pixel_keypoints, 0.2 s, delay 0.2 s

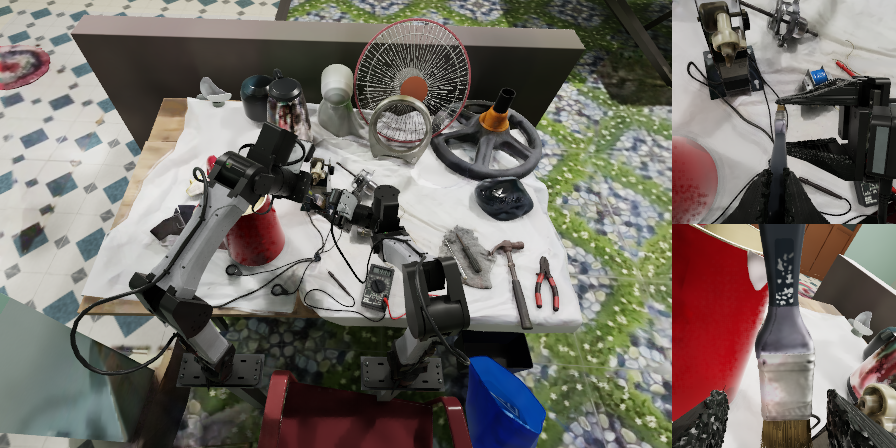R -36 -53 955, -90 -29 33, 35 -93 12, 50. L -77 -87 836, 34 -1 94, 90 30 -32, 8. Camera 996, 2 -54 -84

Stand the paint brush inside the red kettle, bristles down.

R551502481504495488515460488 L442437502470446503464443500
